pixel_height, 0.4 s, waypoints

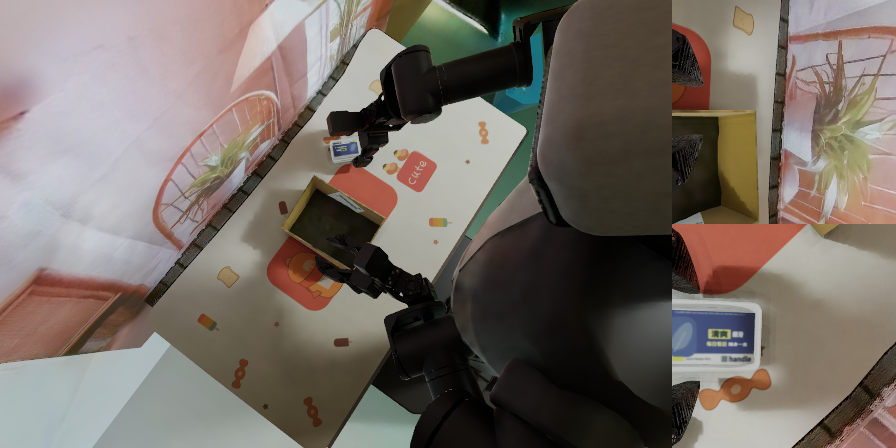R 41 1013 455, -33 94 9, -18 -15 97, 69. L -25 880 155, -71 55 44, 53 0 85, 38. Camera 1031, 0 97 24, 100 0 0

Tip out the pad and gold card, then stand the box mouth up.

R353142059500500500501 L323250138500500500499
